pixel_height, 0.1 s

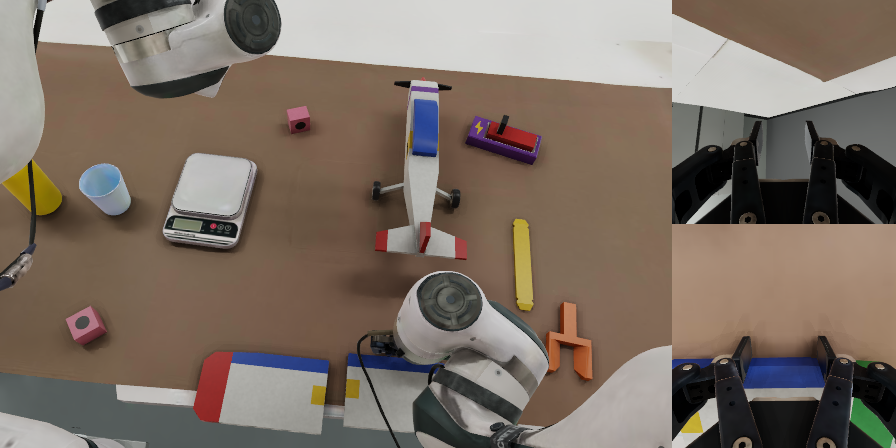R 139 847 225, 1 100 10, 100 0 -10, 60. L -251 547 666, -50 58 64, -79 -1 -61, 41. Camera 856, 2 87 49, 100 -2 0

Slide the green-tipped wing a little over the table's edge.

R406360011500499500499 L176033309500500500499
